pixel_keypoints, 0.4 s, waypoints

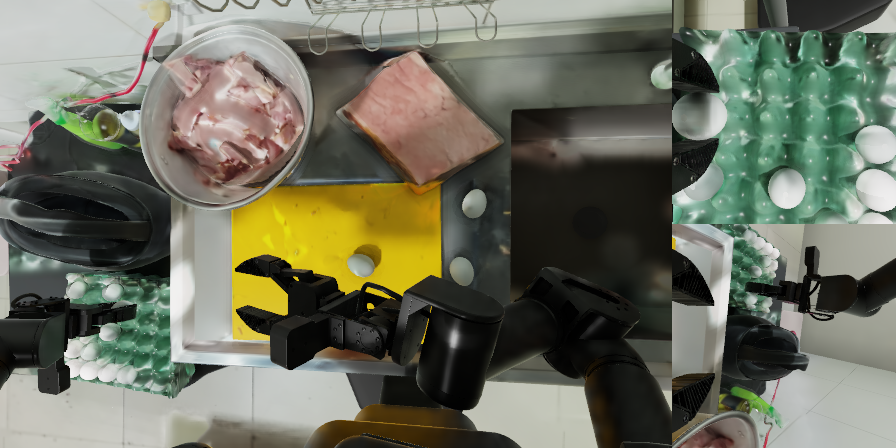R -141 101 687, -83 -11 54, 1 -98 -18, 60. L -487 195 1014, 23 3 97, -97 -4 23, 41. Camera 1081, -16 0 -99

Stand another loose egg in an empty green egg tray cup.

R471621500410636501409558499 L247648525272635521293638527
